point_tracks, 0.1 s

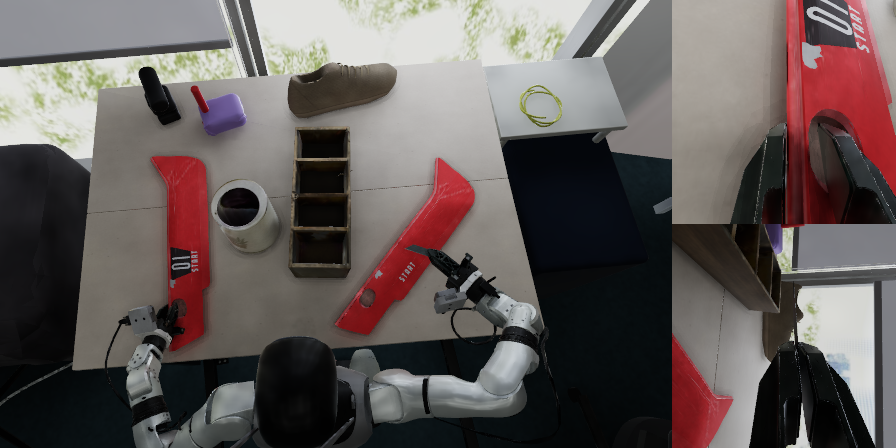R 200 61 870, -67 -59 45, -9 -53 -84, 2. L -405 204 1025, 2 -59 81, 96 -22 -18, 19. Camera 1059, -1 -34 -94
0: (479.4, 291.8, 0.816)
1: (431.4, 255.9, 0.879)
2: (432.5, 251.0, 0.861)
10: (152.6, 347.8, 0.928)
11: (177.9, 305.8, 1.021)
12: (163.9, 308.6, 1.028)

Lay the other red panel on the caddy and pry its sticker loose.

0: (479.3, 291.6, 0.816)
1: (431.4, 255.6, 0.878)
2: (432.4, 251.0, 0.861)
10: (148.4, 346.0, 0.908)
11: (171.0, 302.2, 0.998)
12: (163.7, 303.6, 1.002)
